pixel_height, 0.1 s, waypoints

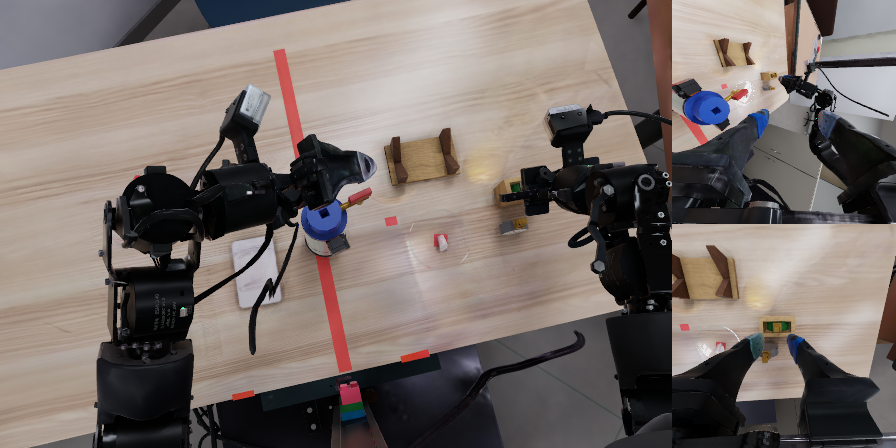R 286 684 207, -5 94 34, 99 -1 17, 29. L 17 497 158, 82 47 32, 49 -87 1, 62. Camera 779, 1 98 21, 100 -1 0

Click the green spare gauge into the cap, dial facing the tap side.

R537184091500500501499 L350176281500500500501
